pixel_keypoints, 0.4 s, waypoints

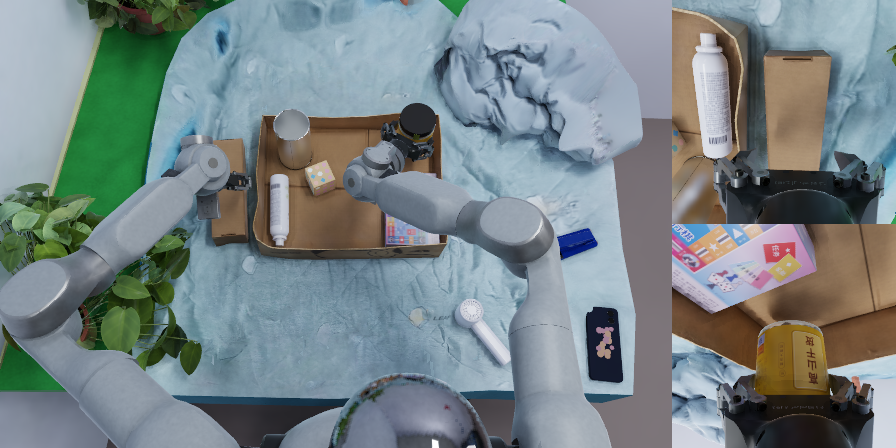R 190 -223 1393, 41 -46 79, -86 -47 18, 84. L -256 -82 1344, -3 7 100, -100 8 -3, 92. Camera 1302, 0 -40 -92

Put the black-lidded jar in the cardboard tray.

R563387499596371500565348498 L381436500366450500413444500
